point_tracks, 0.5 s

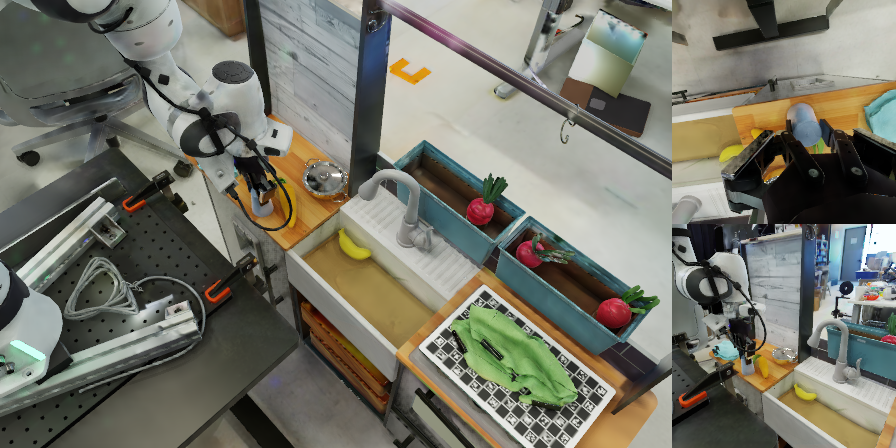R -171 -66 1231, 1 56 83, -58 -67 46, 39. Camera 1044, -1 -56 -83
0: (250.6, 158.0, 1.132)
1: (264.9, 203.0, 1.217)
2: (251.0, 185.5, 1.245)

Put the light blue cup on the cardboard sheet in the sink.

0: (265.0, 150.3, 1.060)
1: (273.1, 193.0, 1.154)
2: (269.1, 186.3, 1.164)
